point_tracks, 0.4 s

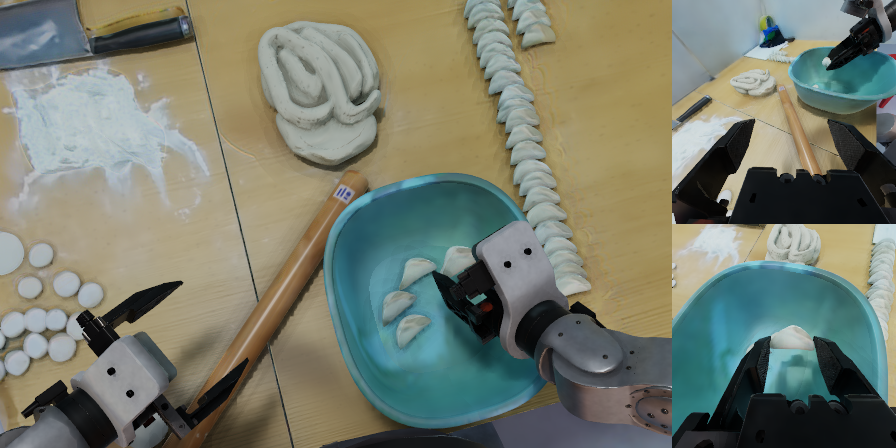R 117 40 648, -45 -42 79, 84 -50 21, 45. L -109 88 579, 64 -50 58, 66 75 -8, 82. Camera 723, 0 -25 -97
0: (547.8, 335.9, 0.554)
1: (432.2, 283.6, 0.642)
2: (487.3, 248.5, 0.655)
10: (86.2, 423.6, 0.509)
11: (246.2, 374.5, 0.575)
12: (168.3, 282.7, 0.583)

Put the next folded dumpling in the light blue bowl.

0: (529.2, 335.2, 0.572)
1: (419.9, 292.1, 0.663)
2: (471.1, 257.7, 0.677)
10: (86.1, 423.5, 0.509)
11: (246.2, 374.4, 0.575)
12: (168.3, 282.6, 0.583)
